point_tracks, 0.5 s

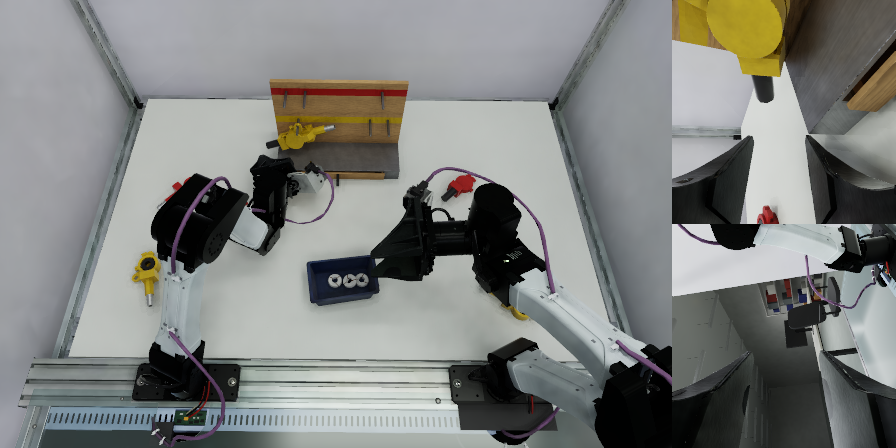R 67 57 734, -100 5 5, 7 59 80, 54. L -162 -141 1100, 4 -75 67, 36 63 69, 45. Camera 938, 0 -50 -87
0: (453.9, 256.6, 0.728)
1: (378.2, 247.1, 0.704)
2: (378.0, 271.6, 0.764)
10: (261.1, 200.6, 1.020)
11: (274.4, 174.6, 1.122)
12: (262.0, 155.1, 1.078)

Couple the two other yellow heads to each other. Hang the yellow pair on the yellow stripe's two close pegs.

0: (453.9, 256.7, 0.728)
1: (378.2, 247.2, 0.705)
2: (378.0, 271.7, 0.764)
10: (259.8, 199.6, 1.002)
11: (273.6, 172.1, 1.102)
12: (260.5, 152.6, 1.057)
